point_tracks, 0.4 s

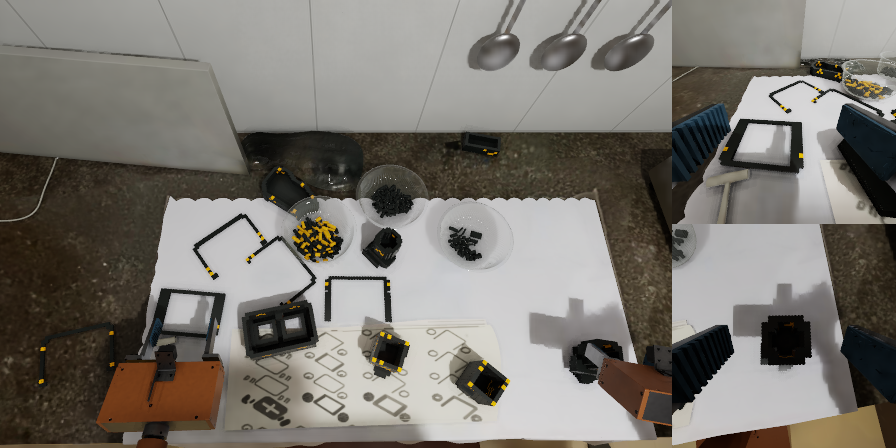R 488 229 649, 8 -12 99, 99 16 -6, 87. L -264 181 664, -3 -71 70, 100 0 4, 88. Camera 798, 1 -38 -92
0: (679.4, 398.5, 0.530)
1: (589.8, 352.4, 0.652)
2: (654.5, 363.7, 0.646)
10: (165.0, 398.7, 0.580)
11: (215.8, 327.2, 0.667)
12: (152.9, 328.2, 0.662)

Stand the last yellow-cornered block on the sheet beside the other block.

0: (672.8, 395.3, 0.530)
1: (582.5, 351.3, 0.651)
2: (646.9, 359.6, 0.647)
10: (165.1, 398.7, 0.580)
11: (215.8, 327.2, 0.667)
12: (153.0, 328.2, 0.662)
